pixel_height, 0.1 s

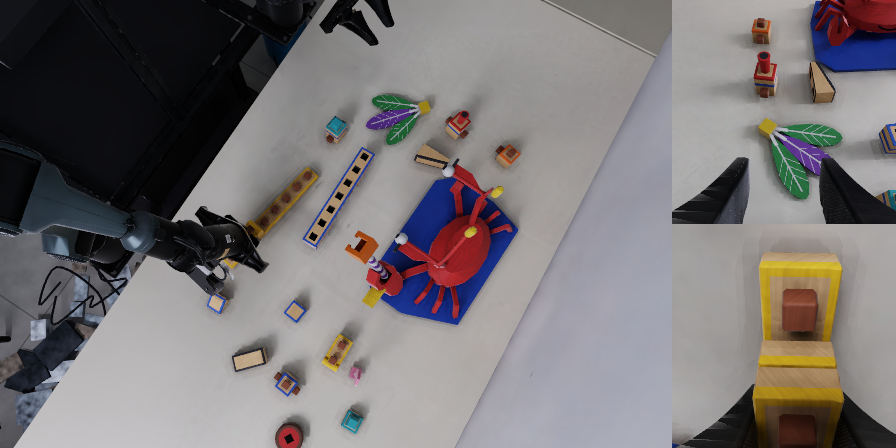R -174 927 174, 22 94 25, -75 0 66, 31. L 76 760 518, 61 63 -48, -63 1 -78, 41. Camera 964, 0 98 21, 100 0 0

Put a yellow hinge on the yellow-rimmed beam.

R243238022499498505469 L379029203500500500501
